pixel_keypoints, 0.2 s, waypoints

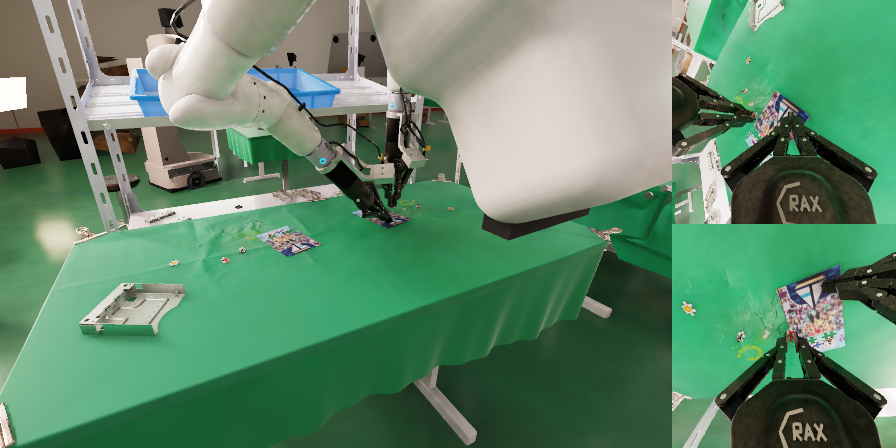R 166 -64 1019, 0 92 40, -93 15 -35, 12. L 142 -13 939, 63 52 57, -14 80 -58, 0. Camera 381, 0 -92 -40

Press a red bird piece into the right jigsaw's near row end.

R555410498555468495549469502 L526457500
